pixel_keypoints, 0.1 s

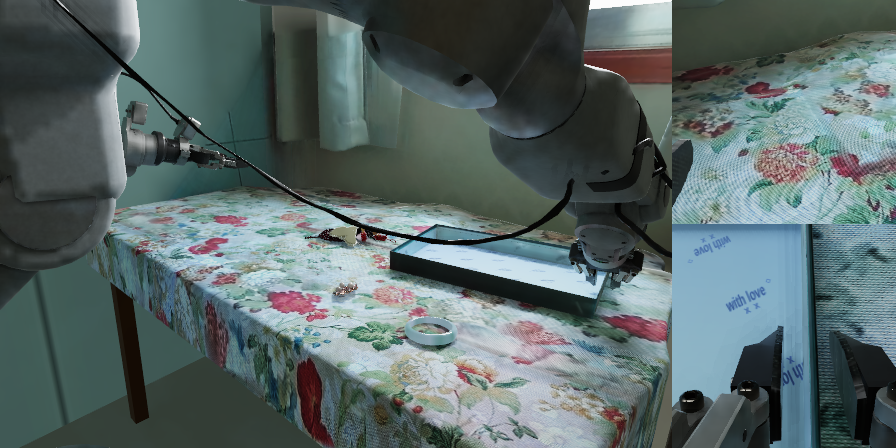R 435 97 748, 43 48 77, 82 16 -55, 24. L -221 -140 1038, 77 6 64, 61 25 -75, 100. Camera 327, 0 -96 -29

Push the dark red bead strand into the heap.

R767540500748582504784593498
